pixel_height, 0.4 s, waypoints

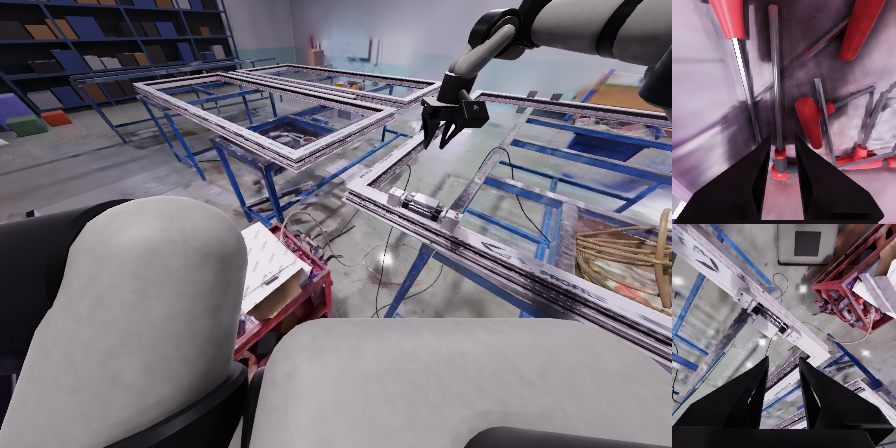R 239 194 457, 0 100 1, -100 0 0, 36. L -448 619 235, -3 100 3, -77 -1 -64, 29. Base. Camera 664, 0 72 70, 100 0 0

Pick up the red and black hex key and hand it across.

R434144470500500500501 L200305037500500500501 B500500500
